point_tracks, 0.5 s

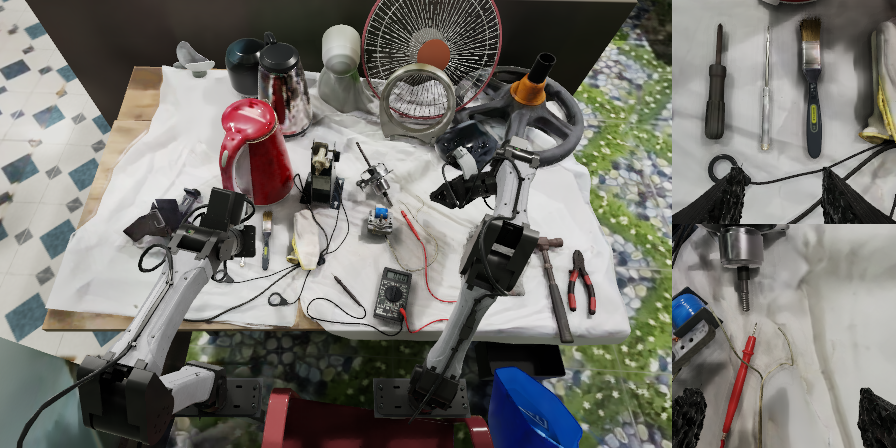R 275 -82 1039, -59 9 80, 73 -37 57, 76. L -216 36 900, -2 0 100, 100 1 2, 40. Camera 968, 2 -49 -87
0: (483.6, 184.5, 0.943)
1: (431.6, 198.5, 1.012)
2: (453.1, 186.4, 1.067)
10: (225.9, 242.5, 0.780)
11: (252.9, 240.1, 0.901)
12: (225.8, 239.8, 0.900)

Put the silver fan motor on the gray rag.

0: (471.0, 173.8, 0.942)
1: (418.2, 188.6, 1.000)
2: (437.1, 174.5, 1.060)
10: (225.9, 242.5, 0.780)
11: (253.0, 240.1, 0.901)
12: (225.7, 239.8, 0.900)
